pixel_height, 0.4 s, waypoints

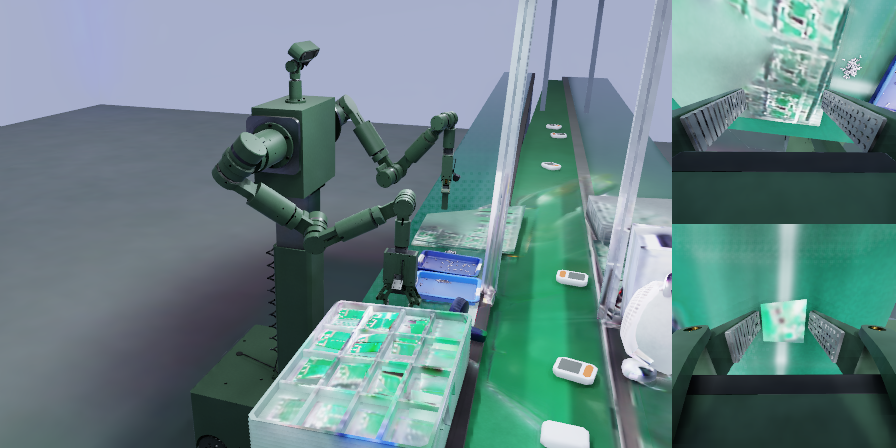R 181 885 1602, -2 100 -4, -96 -1 29, 60. L 427 766 2307, 0 100 0, -18 0 -98, 85. Base. Head 0 36. Camera 901, 0 34 94, 100 0 0

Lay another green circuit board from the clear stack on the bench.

R395283141500485501502 L445206135500500500500 B500500500
